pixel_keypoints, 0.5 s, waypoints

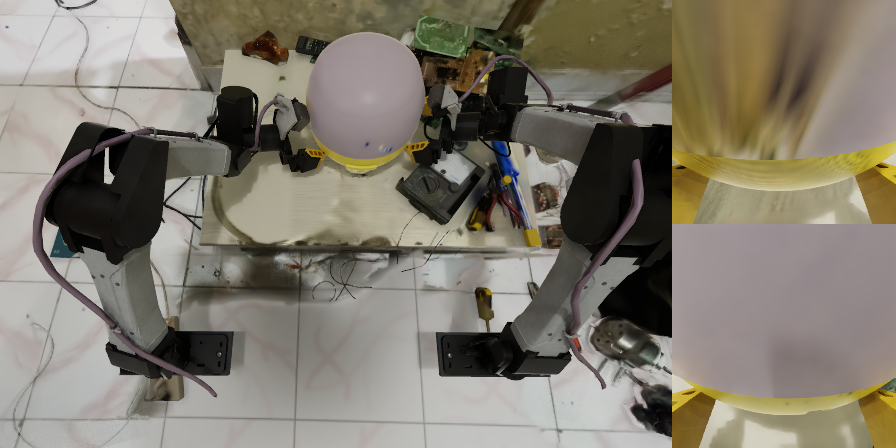R 172 -211 656, -89 -12 45, 25 -94 25, 94. L -46 -203 675, 91 -18 38, 29 92 -26, 94. Camera 644, 0 -27 -96

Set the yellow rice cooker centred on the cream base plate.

R626361503564403482569330487 L434375484493408475483340471
